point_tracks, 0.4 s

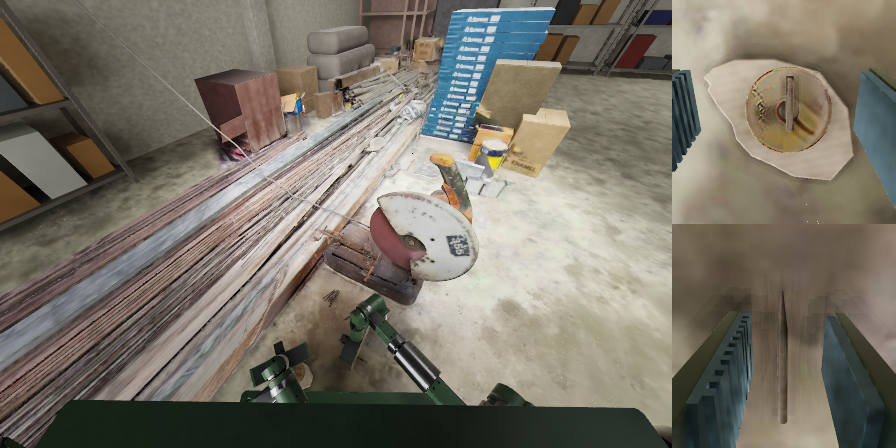R 67 465 826, 3 72 69, 47 -62 62, 26. L -159 434 728, -11 47 88, 90 -32 28, 59. Base. Camera 939, -3 -72 -70
0: (355.7, 340.6, 0.742)
1: (351.9, 359.1, 0.811)
2: (357.3, 346.6, 0.840)
10: (282.2, 362.9, 0.622)
11: (297.8, 354.4, 0.739)
12: (273.8, 366.6, 0.717)
base: (0.000, 0.000, 0.000)

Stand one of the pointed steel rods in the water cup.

0: (356.3, 342.5, 0.752)
1: (353.1, 359.7, 0.823)
2: (357.6, 349.2, 0.848)
10: (282.2, 363.0, 0.622)
11: (297.9, 354.4, 0.739)
12: (273.7, 366.8, 0.716)
